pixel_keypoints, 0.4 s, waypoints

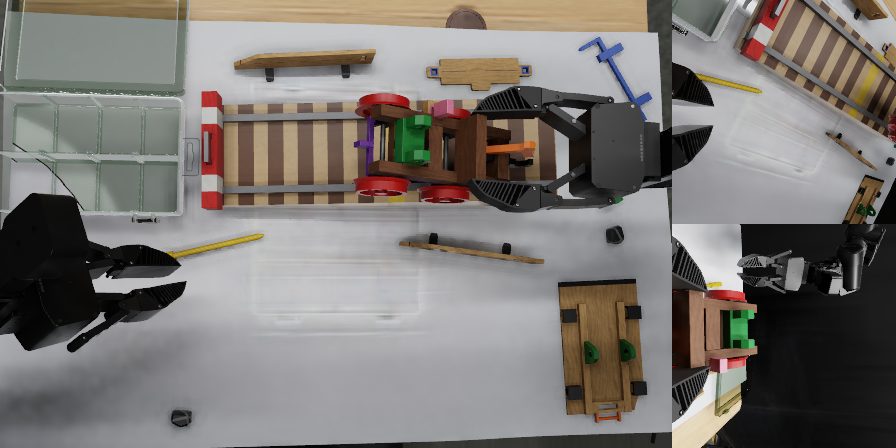R 128 -70 544, -100 -4 2, 4 -100 9, 60. L -170 56 589, 59 0 81, 38 88 -28, 16. Camera 699, 9 -7 -99

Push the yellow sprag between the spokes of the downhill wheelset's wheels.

R826358458685399508685336500 L238573492341597514326541514
